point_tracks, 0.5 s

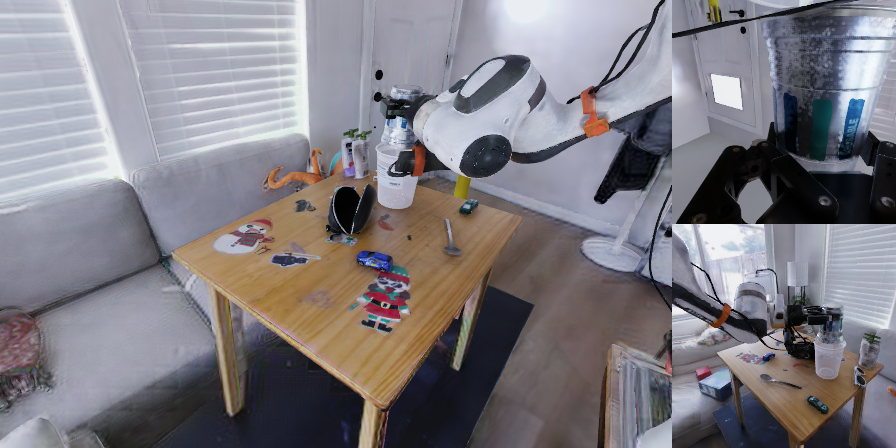R 152 -272 777, -17 -52 84, -99 7 -15, 73. Camera 410, 1 -86 -51
0: (425.4, 114.9, 0.677)
1: (424.8, 100.2, 0.785)
2: (384.5, 100.8, 0.770)

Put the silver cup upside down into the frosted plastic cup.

0: (422.5, 137.4, 0.701)
1: (414.0, 120.4, 0.805)
2: (391.6, 121.0, 0.797)
